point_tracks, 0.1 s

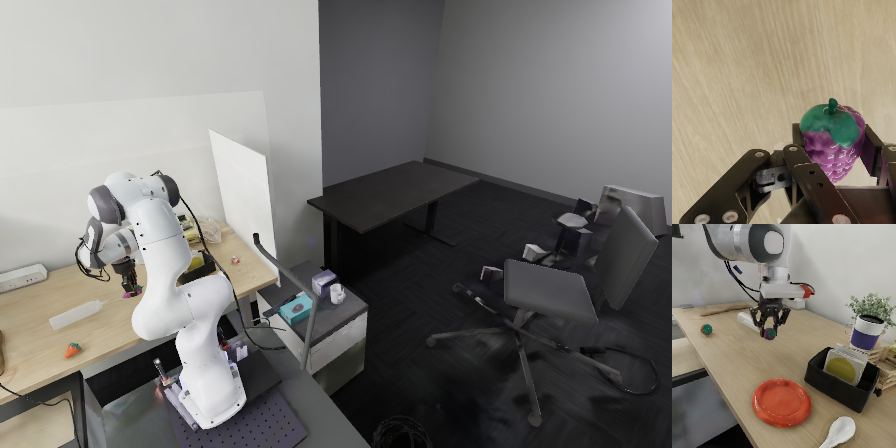R -853 283 1321, 2 87 49, 39 44 -81, 44. Camera 958, 0 -88 -48
0: (125.0, 267.9, 1.263)
1: (135.8, 286.2, 1.347)
2: (133.8, 295.5, 1.296)

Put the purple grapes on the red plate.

0: (127.9, 267.2, 1.262)
1: (137.3, 288.5, 1.330)
2: (136.6, 292.0, 1.310)
